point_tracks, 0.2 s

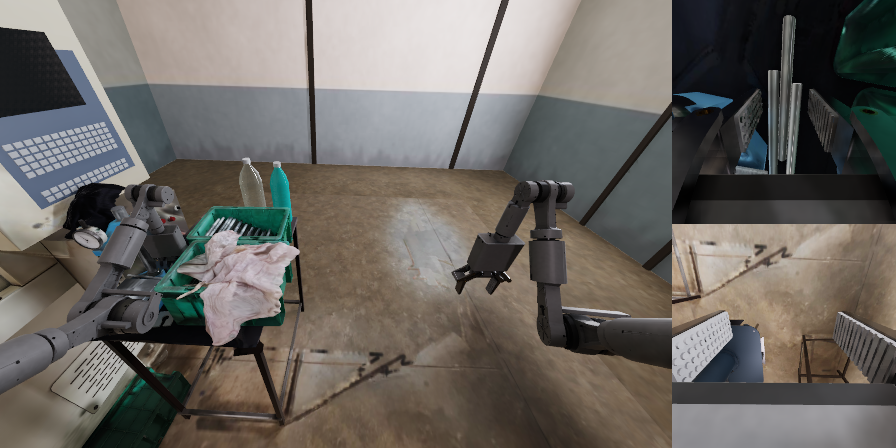R 404 199 673, -2 83 56, 100 1 2, 81. L -531 168 793, -6 76 64, 98 -8 18, 41. Base. Camera 629, 2 -82 -57
0: (489.0, 261.5, 0.606)
1: (456.1, 291.4, 0.673)
2: (489.9, 291.5, 0.674)
10: (168.6, 248.5, 0.716)
11: (192.6, 271.5, 0.799)
12: (173.1, 273.5, 0.788)
base: (0.000, 0.000, 0.000)

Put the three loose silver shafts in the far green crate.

10: (169.2, 249.5, 0.719)
11: (193.3, 272.2, 0.802)
12: (173.4, 274.3, 0.790)
